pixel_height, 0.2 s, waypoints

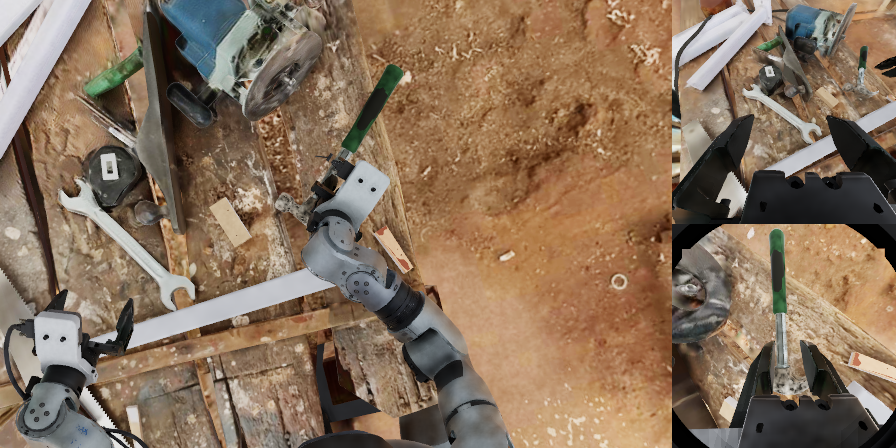R 14 1131 131, 10 81 58, 79 28 -54, 27. L -301 1042 -29, 16 58 80, 99 -8 -14, 82. Camera 1195, 1 100 7, 100 -1 0

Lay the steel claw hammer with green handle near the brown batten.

R345188087500498502499 L097302153
